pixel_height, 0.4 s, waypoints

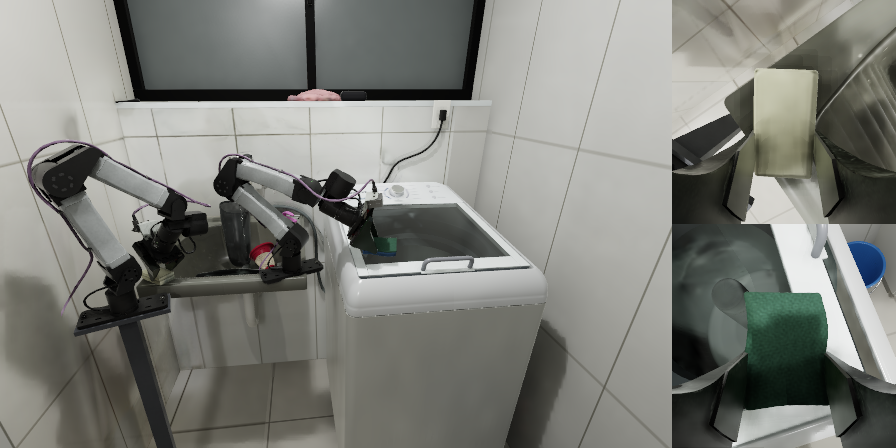R 116 409 863, 87 49 -7, -16 15 -98, 64. L -539 504 852, -59 77 24, 45 7 89, 50. Camera 535, 0 38 93, 100 0 0

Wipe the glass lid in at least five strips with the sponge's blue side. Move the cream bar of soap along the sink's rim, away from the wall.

R373241127501499504460 L161273027501499499465
